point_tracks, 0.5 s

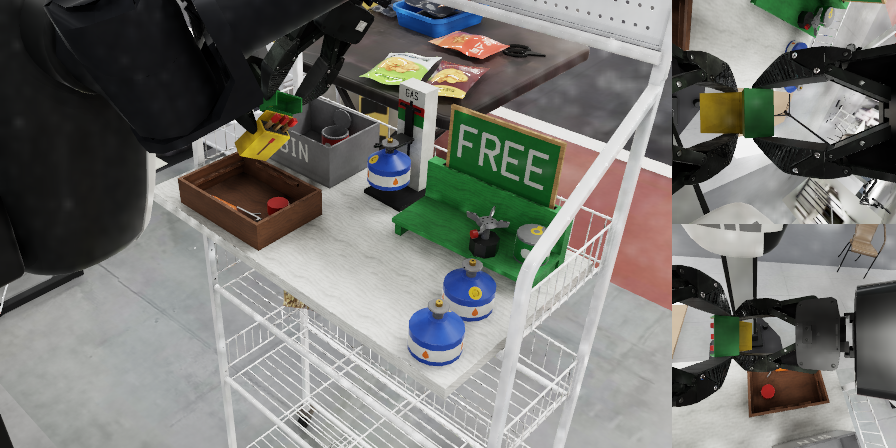R -75 -171 996, -54 74 39, 64 7 77, 52. L -96 -127 1009, 35 86 -36, -64 -7 -77, 52. Camera 720, 0 -82 -57
0: (328.4, 25.6, 0.949)
1: (262.4, 94.4, 0.968)
2: (299.1, 104.9, 1.024)
10: (240.9, 65.4, 1.053)
11: (248.2, 128.5, 0.981)
12: (285.0, 136.9, 1.036)

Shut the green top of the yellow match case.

0: (346.8, 48.1, 0.927)
1: (267.3, 95.7, 0.966)
2: (301.5, 105.5, 1.017)
10: (233.7, 77.6, 1.060)
11: (261.3, 133.1, 0.994)
12: (277.4, 136.5, 1.018)
